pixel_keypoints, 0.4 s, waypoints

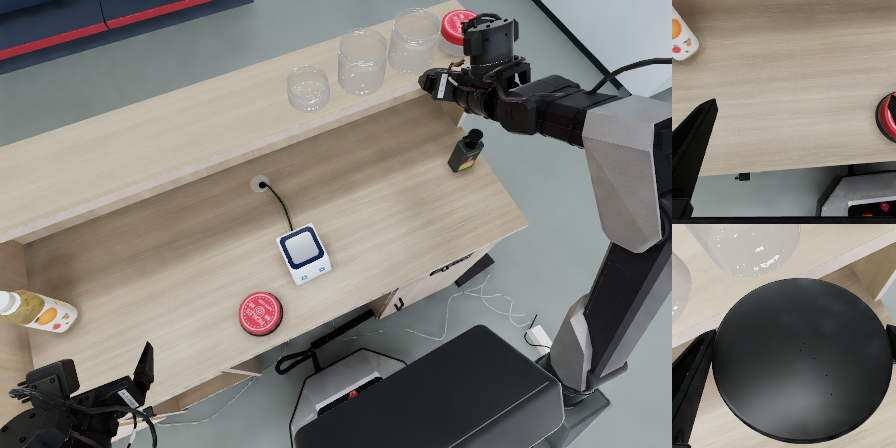R 214 -271 682, -12 -50 86, 99 1 14, 100. L -345 213 548, -29 -45 84, 93 -34 14, 106. Camera 846, 0 -41 -91

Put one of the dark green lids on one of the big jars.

R641253476581232454620217450 L251821500317684501230734500
